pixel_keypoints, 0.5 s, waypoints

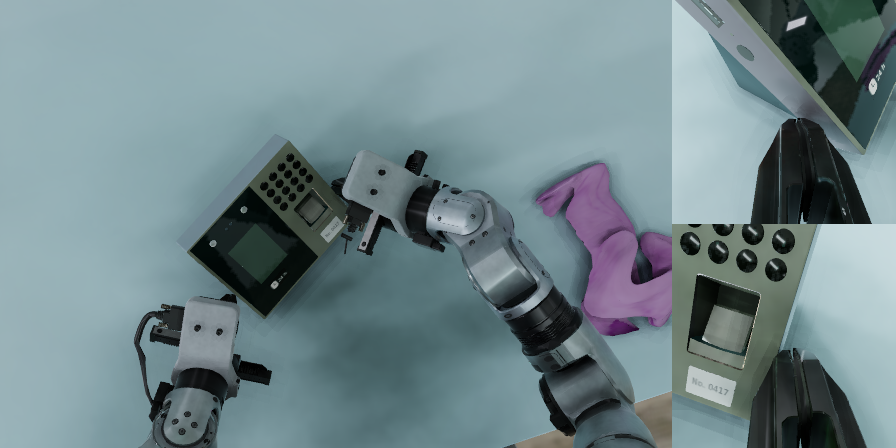R 6 -39 826, -75 -23 63, 39 -91 13, 0. L -113 85 809, 13 -64 75, 98 20 0, 0. Camera 847, 0 -18 -98

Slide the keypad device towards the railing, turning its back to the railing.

R613488501518456499526432500 L388709503428577499409572500
